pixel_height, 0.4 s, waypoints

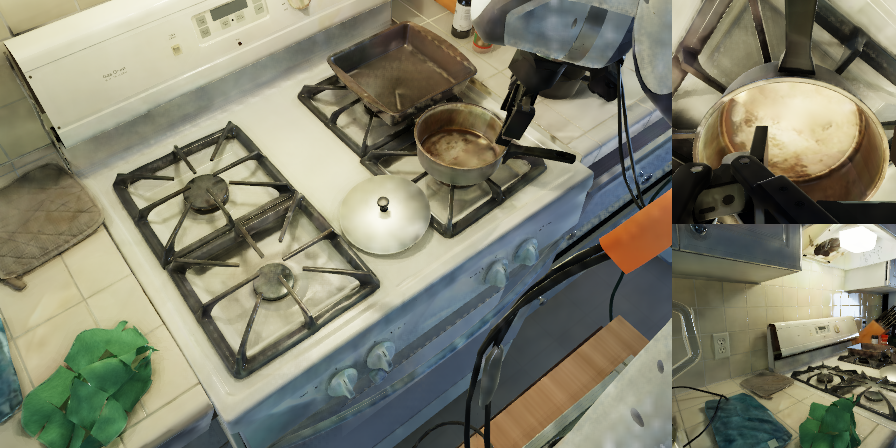R 266 648 659, -12 99 6, -27 3 -96, 74. Camera 784, 0 81 58, 100 1 0

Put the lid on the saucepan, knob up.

R405159134494506487501
